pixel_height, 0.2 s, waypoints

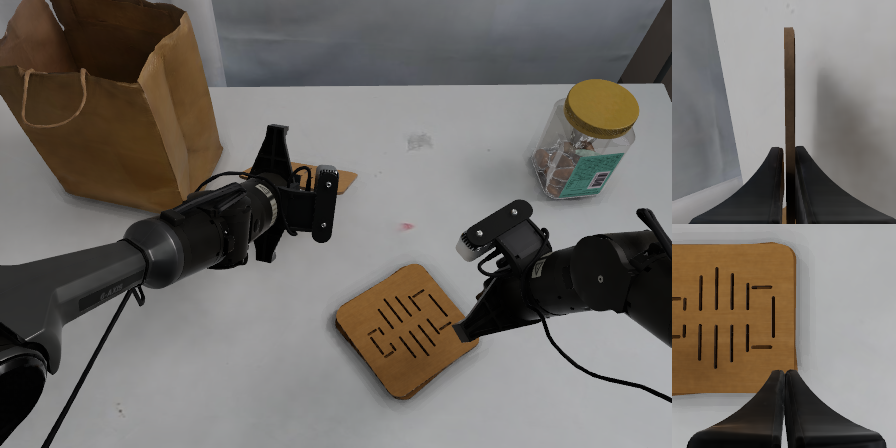R 167 607 283, -25 92 31, 83 4 55, 0. L -65 603 447, 22 65 72, -13 76 -64, 4. Camera 721, -1 84 54, 100 1 0

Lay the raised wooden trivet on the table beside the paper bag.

L279170106504484504496
